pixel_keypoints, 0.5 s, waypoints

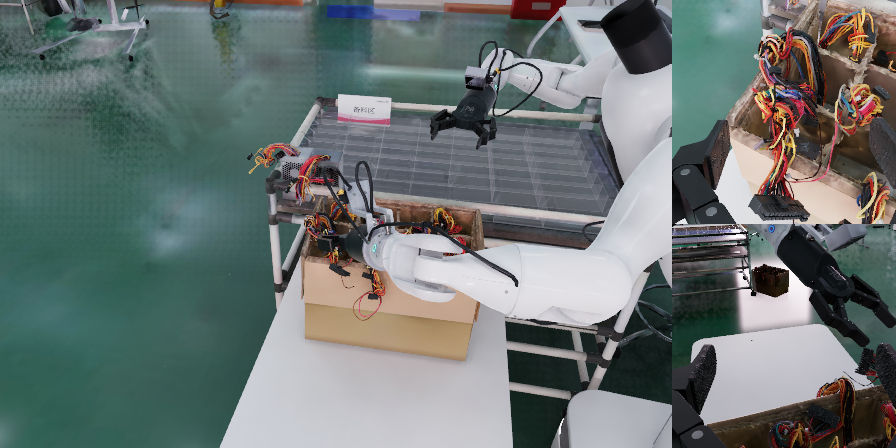R 256 -176 1159, -43 59 -68, -90 -25 35, 95. L 12 20 1113, -27 -9 96, 95 -18 26, 85. Camera 1028, 0 -81 -58

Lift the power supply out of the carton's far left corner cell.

L521526502524511502480524502
